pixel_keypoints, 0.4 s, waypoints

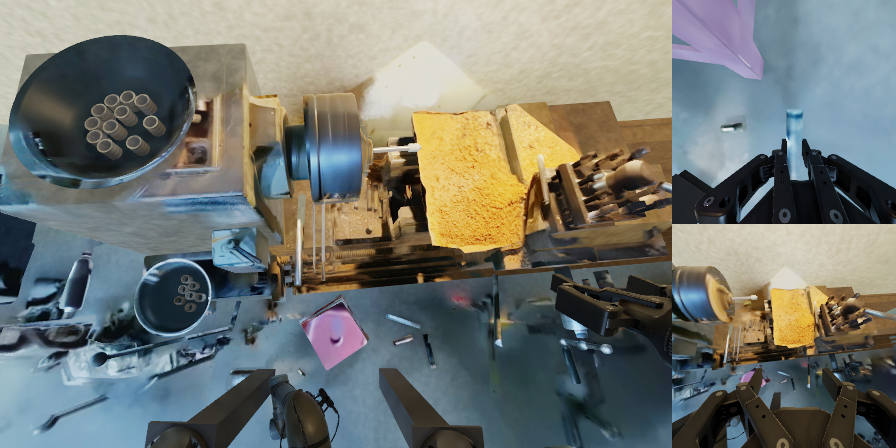R 320 73 371, 5 -19 98, 100 1 -4, 88. L -100 839 1407, 1 27 96, 64 73 -22, 24. Camera 1646, -1 -27 -96

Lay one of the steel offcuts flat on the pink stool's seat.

L488765408490756418488749415
